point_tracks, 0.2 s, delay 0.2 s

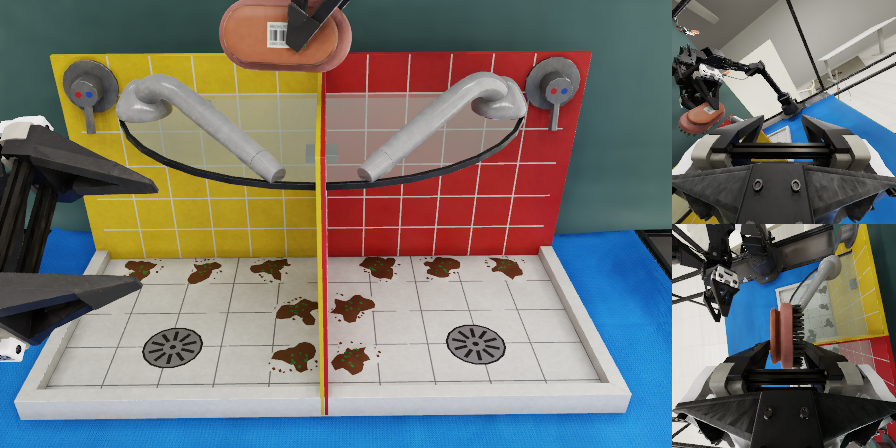R -27 -158 521, -56 74 36, 12 -36 93, 50. L -129 4 396, 99 -4 -11, -2 88 -48, 63. Camera 508, 0 -85 -52
0: (389.8, -107.6, 0.478)
1: (294.6, 33.2, 0.489)
2: (309.5, 26.7, 0.554)
10: (-53.1, 237.8, 0.410)
11: (114.6, 292.5, 0.377)
12: (137.6, 173.8, 0.416)

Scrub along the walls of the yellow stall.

0: (419.9, -102.1, 0.426)
1: (329.2, 60.0, 0.444)
2: (334.5, 60.2, 0.473)
10: (-36.4, 241.2, 0.385)
11: (158.7, 287.6, 0.365)
12: (158.6, 155.1, 0.391)
